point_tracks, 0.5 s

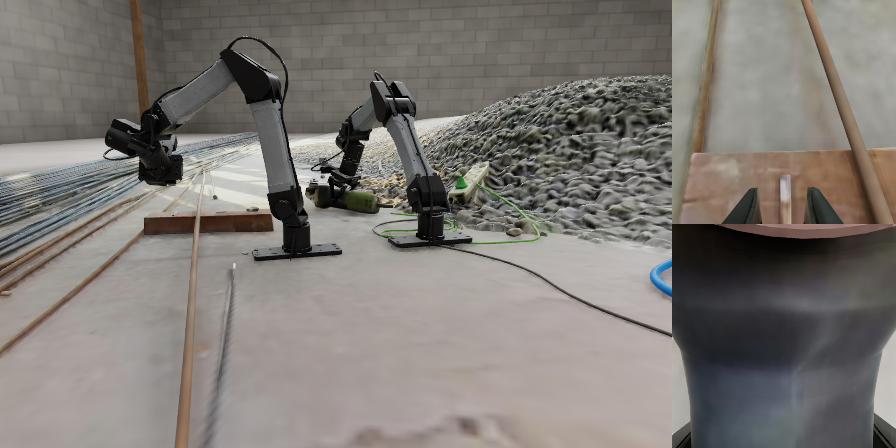R 11 -90 1613, -29 88 36, 52 -17 84, 57. L -439 -112 1264, -8 31 95, 99 -4 10, 19. Camera 304, -1 -98 -21
0: (349.9, 163.9, 1.570)
1: (333.2, 198.7, 1.581)
2: (344.9, 195.8, 1.646)
10: (156.6, 161.5, 1.151)
11: (176.7, 181.3, 1.266)
12: (161.3, 181.7, 1.262)

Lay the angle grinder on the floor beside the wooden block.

0: (349.8, 152.5, 1.562)
1: (336.9, 187.2, 1.589)
2: (342.6, 186.1, 1.620)
10: (156.6, 161.5, 1.151)
11: (176.8, 181.3, 1.266)
12: (161.3, 181.7, 1.262)
